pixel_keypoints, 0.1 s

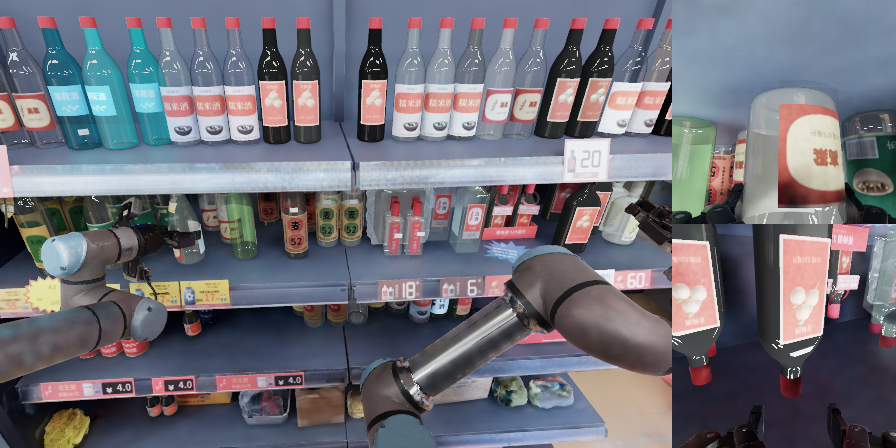R 708 -44 859, -53 -68 50, -82 27 -51, 54. L -388 19 949, 38 -13 92, -92 -19 35, 75. Camera 538, 0 -89 -46

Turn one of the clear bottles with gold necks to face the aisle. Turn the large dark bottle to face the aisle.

R848526500803468498793477502 L327525484340509478361510512
